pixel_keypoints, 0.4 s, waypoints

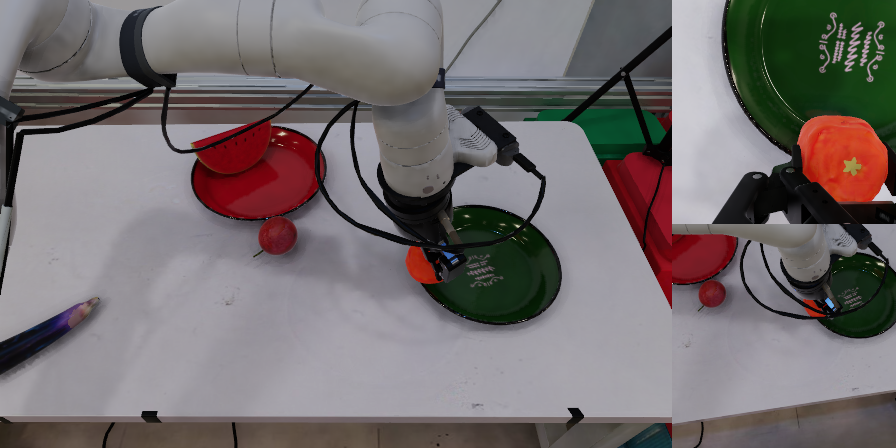R 136 51 702, 24 52 82, 47 67 -57, 57. Camera 643, -2 -64 -77

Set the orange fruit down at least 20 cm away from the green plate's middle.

R513532475524579462537608495
